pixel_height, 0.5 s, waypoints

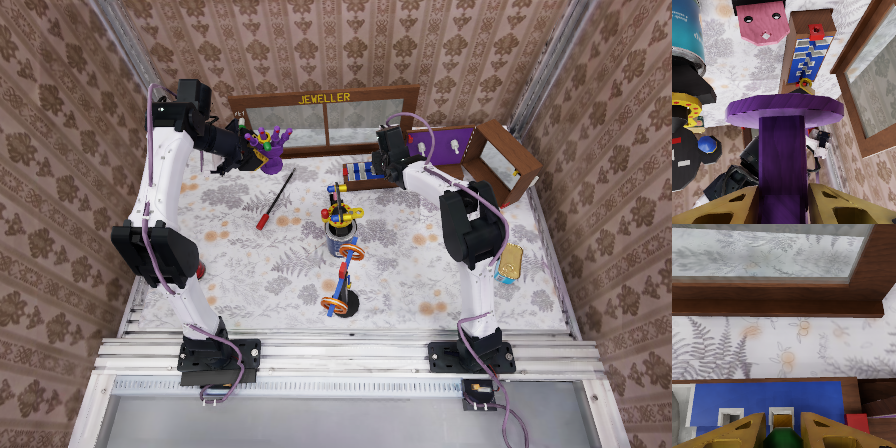R 114 841 714, -5 67 74, 100 -1 7, 14. L -197 647 567, 66 71 25, -18 -17 97, 20. Camera 947, -3 86 50, 100 4 0

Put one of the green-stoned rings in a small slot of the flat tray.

R386159101498500500486 L263155302501501498480
